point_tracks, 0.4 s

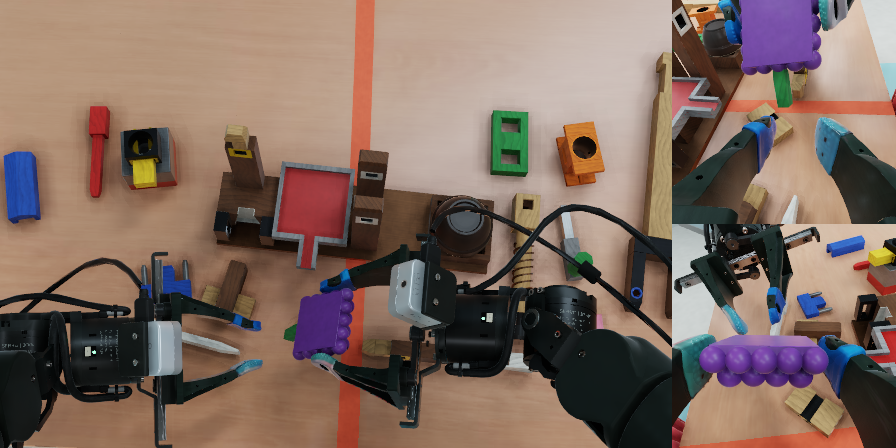R -6 85 812, -97 -1 24, 11 -90 42, 59. L -77 108 842, 97 -1 26, 4 99 -13, 24. Camera 914, 0 -29 -96
0: (470.2, 329.3, 0.783)
1: (323.7, 368.3, 0.796)
2: (334.5, 281.3, 0.828)
10: (109.8, 351.8, 0.811)
11: (249.7, 370.7, 0.839)
12: (248.1, 320.9, 0.845)

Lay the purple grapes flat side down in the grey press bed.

0: (465.6, 321.6, 0.758)
1: (319.1, 335.2, 0.786)
2: (329.5, 298.4, 0.810)
10: (109.9, 351.7, 0.811)
11: (249.8, 370.8, 0.839)
12: (248.2, 320.7, 0.845)
